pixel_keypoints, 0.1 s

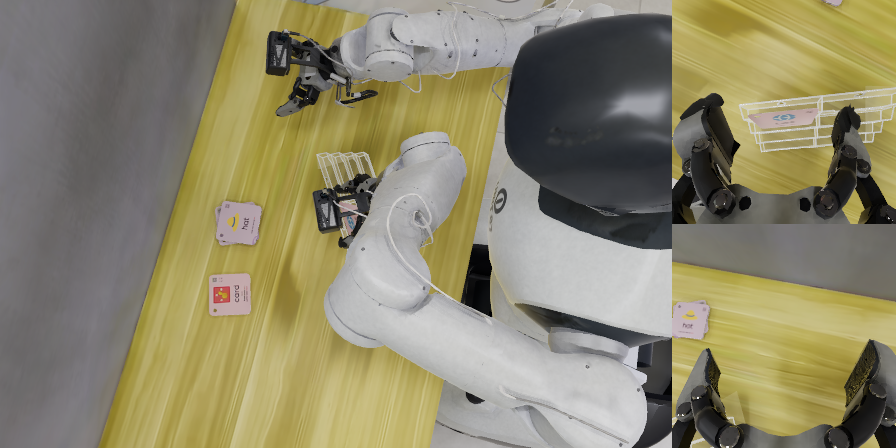R -105 -256 1384, -79 14 59, 3 -97 26, 120. L 16 -11 1369, -53 30 79, -20 -95 22, 91. Camera 1467, 0 -23 -97

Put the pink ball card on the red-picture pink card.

R494263500441343500444237500 L545465517500452516512543515
